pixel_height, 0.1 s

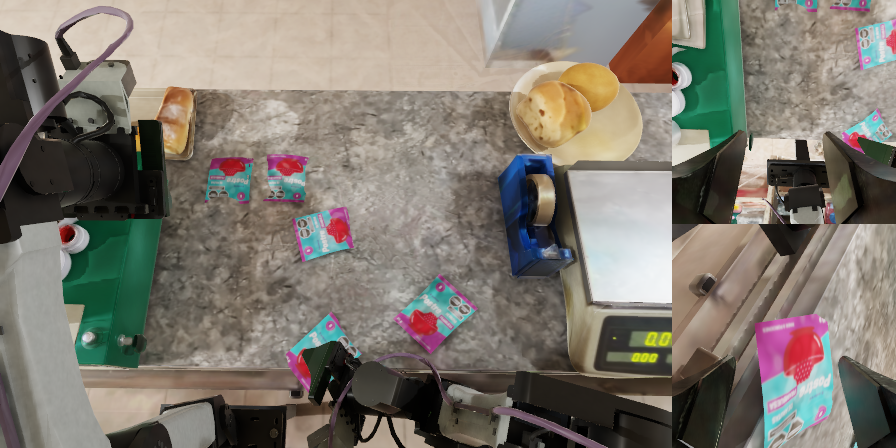R -32 793 34, -82 57 5, -46 -71 54, 84. L -240 470 218, -2 86 51, 100 2 0, 63. Camera 800, 0 93 36, 100 1 0

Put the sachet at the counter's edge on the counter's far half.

R314372012498496503499 L138198330500500500501
